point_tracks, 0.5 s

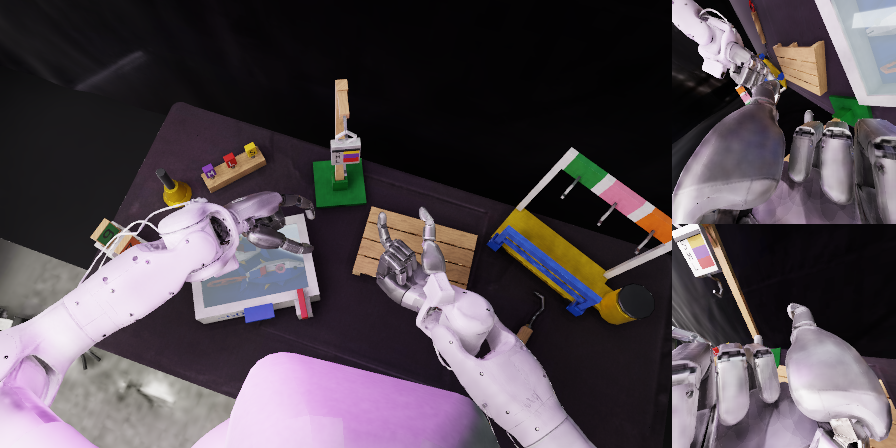R 116 -12 894, -18 -98 -11, 87 -10 -48, 64, tips -60 -57 199, -56 -133 199, -27 -77 97, -7 -80 91, 11 -88 81. L -57 17 922, 72 44 54, 1 -78 62, 63, tips -57 59 196, -55 133 197, -27 77 97, -6 80 92, 12 87 83. Camera 1032, 0 -34 -94
0: (412.3, 282.2, 0.908)
1: (379.9, 219.6, 0.914)
2: (423.9, 214.4, 0.874)
3: (-0.060, -0.057, 0.199)
4: (-0.056, -0.133, 0.199)
5: (-0.027, -0.077, 0.097)
6: (-0.007, -0.080, 0.091)
7: (0.011, -0.088, 0.081)
10: (252.1, 202.9, 0.857)
11: (305.9, 215.7, 0.948)
12: (303.8, 251.7, 0.896)
13: (-0.057, 0.059, 0.196)
14: (-0.055, 0.133, 0.197)
15: (-0.027, 0.077, 0.097)
16: (-0.006, 0.080, 0.092)
17: (0.012, 0.087, 0.083)

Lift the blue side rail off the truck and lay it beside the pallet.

0: (463.9, 306.6, 0.905)
1: (432.7, 244.1, 0.945)
2: (468.3, 238.2, 0.876)
4: (-0.056, -0.132, 0.199)
10: (252.1, 202.8, 0.857)
11: (305.9, 215.1, 0.949)
12: (303.8, 252.2, 0.895)
14: (-0.055, 0.132, 0.197)
